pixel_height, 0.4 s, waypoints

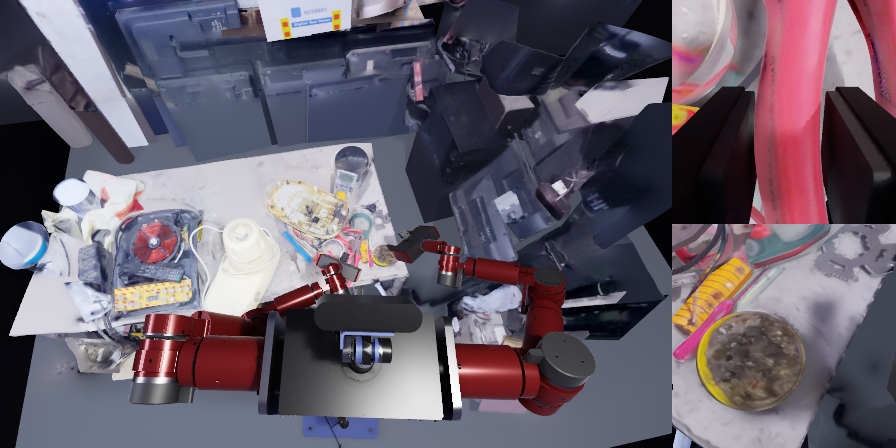R 242 1240 565, -42 79 46, 74 0 67, 73. L 39 1317 494, 17 91 39, 91 0 -42, 20. Camera 1392, 1 89 46, 100 -1 0

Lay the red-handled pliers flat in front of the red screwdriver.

R399241153500500500499 L324269075502555503480
